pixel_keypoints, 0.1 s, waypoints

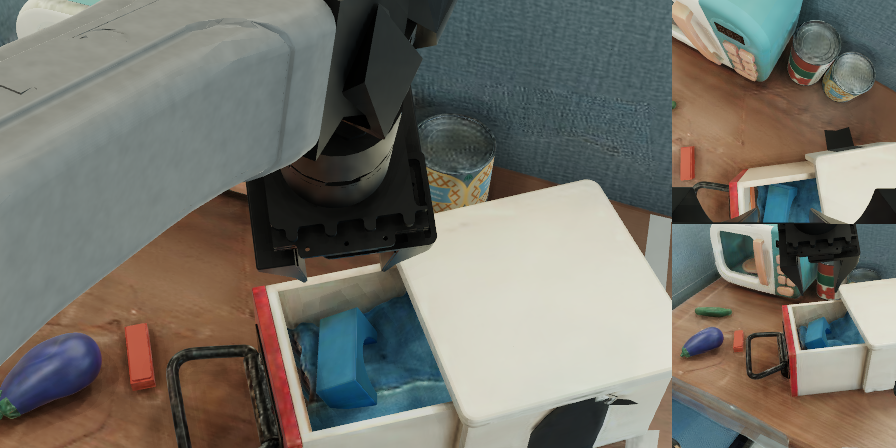R 4 23 581, -1 19 98, 99 -13 3, 45. Camera 589, 0 -65 -76

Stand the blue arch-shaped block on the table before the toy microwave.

R516537536455597528567575528
